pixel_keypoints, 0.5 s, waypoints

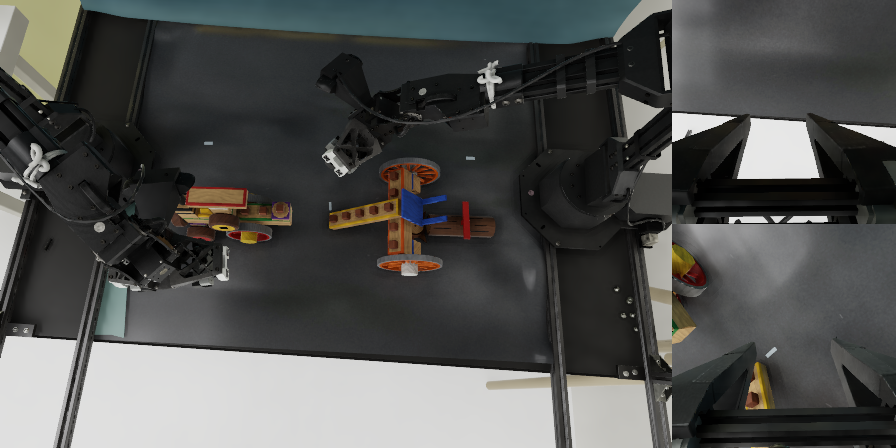R 6 -129 761, -49 18 85, 58 -66 48, 54. L -220 79 644, 4 29 96, 100 -7 -2, 40. Camera 811, 1 -27 -96

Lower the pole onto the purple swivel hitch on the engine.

R525425445510497477515433462 L319555509369576510333579506
